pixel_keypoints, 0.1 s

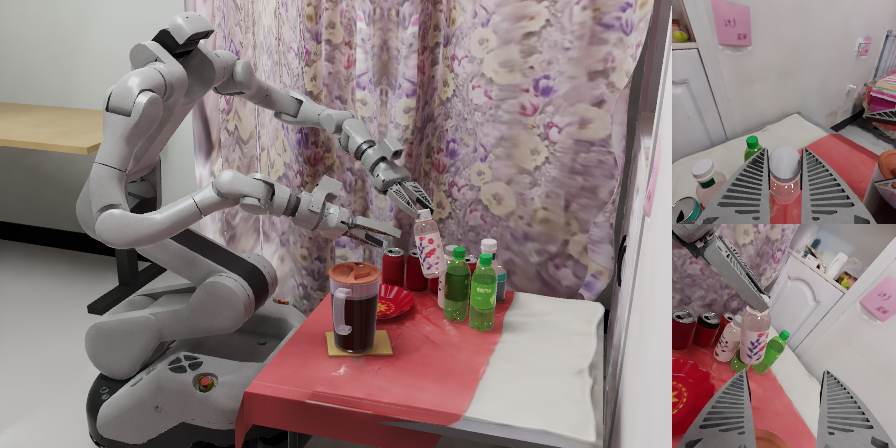R 124 35 1809, 91 32 25, 33 -25 -91, 98. L 224 -34 1916, 53 65 -55, -82 22 -53, 42. Camera 930, 0 -94 -34

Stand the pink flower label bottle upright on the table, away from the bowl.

R523493501557526500578504507 L557453489579487481593481478
